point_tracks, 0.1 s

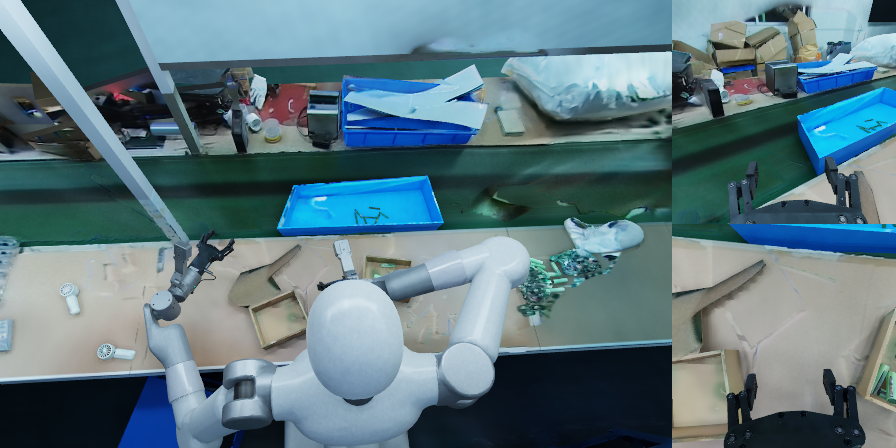R -8 180 1259, -30 -3 95, 94 -20 29, 70. L -360 46 1269, 44 -72 54, 90 35 -26, 70. Camera 1332, 0 -48 -88
0: (346.1, 289.1, 1.145)
1: (319.8, 285.7, 1.246)
2: (347.0, 278.7, 1.272)
10: (196.9, 268.8, 1.204)
11: (232.8, 244.0, 1.257)
12: (208.9, 233.5, 1.280)

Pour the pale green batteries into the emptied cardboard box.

done
